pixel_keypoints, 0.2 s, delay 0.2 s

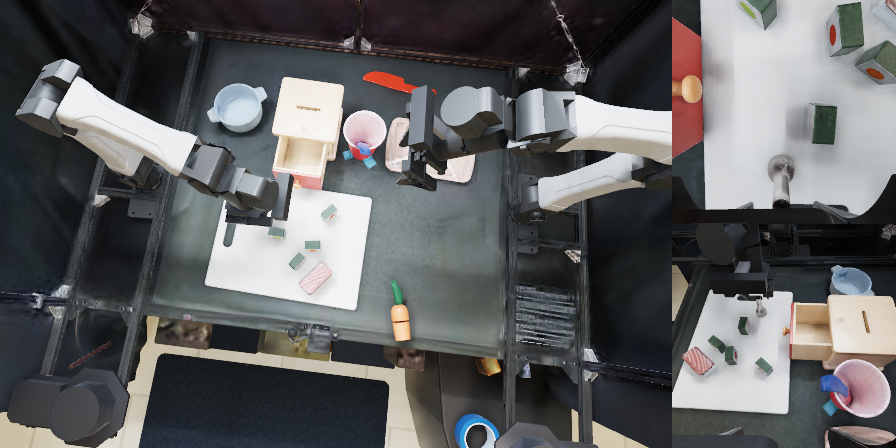R 128 -114 747, -75 8 65, 11 -97 24, 74. L -203 -34 909, 23 25 94, -12 97 -23, 51. Camera 954, 1 -23 -97

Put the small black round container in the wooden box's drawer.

R629391500 L388453508412501506417457506
